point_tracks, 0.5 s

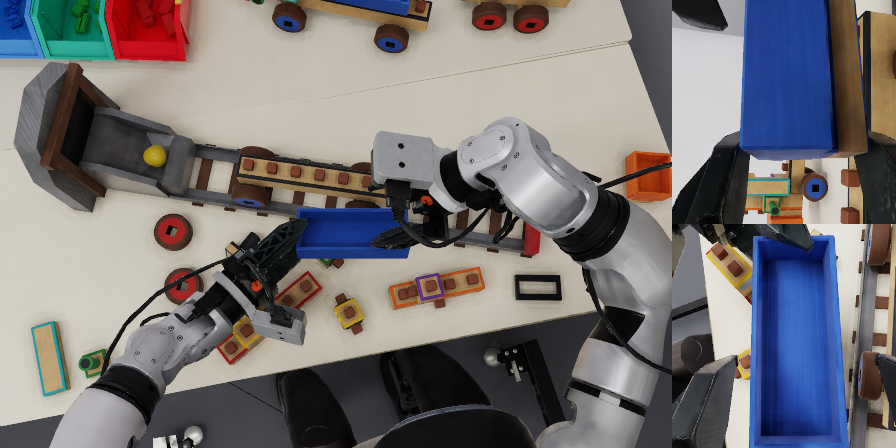R 46 -12 632, -68 31 66, 0 -90 43, 64. L -41 12 680, 70 -65 29, 2 43 90, 42. Camera 822, 0 -23 -97
0: (469.8, 172.5, 0.553)
1: (378.9, 248.9, 0.615)
2: (376.9, 179.8, 0.650)
10: (222.3, 305.3, 0.645)
11: (302.4, 245.0, 0.708)
12: (298.5, 223.3, 0.652)

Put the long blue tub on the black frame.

0: (461.1, 183.6, 0.564)
1: (371.3, 255.6, 0.626)
2: (370.0, 186.6, 0.661)
10: (222.1, 305.2, 0.646)
11: (300.8, 237.9, 0.689)
12: (299.6, 230.9, 0.671)
